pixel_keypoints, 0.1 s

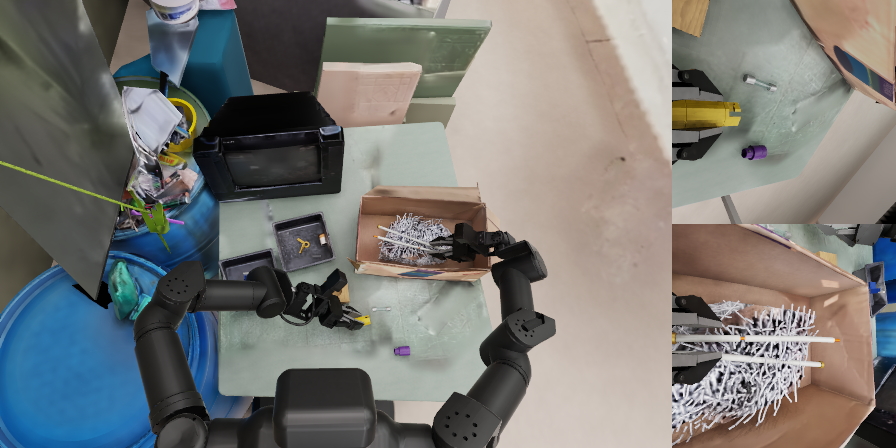R 301 76 1324, -74 12 67, 15 -93 33, 25. L 61 280 1258, 80 39 46, 18 58 -80, 26. Camera 1314, 2 -38 -92

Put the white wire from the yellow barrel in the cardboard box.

R635533501597550500598526502 L487625500521648508520640492
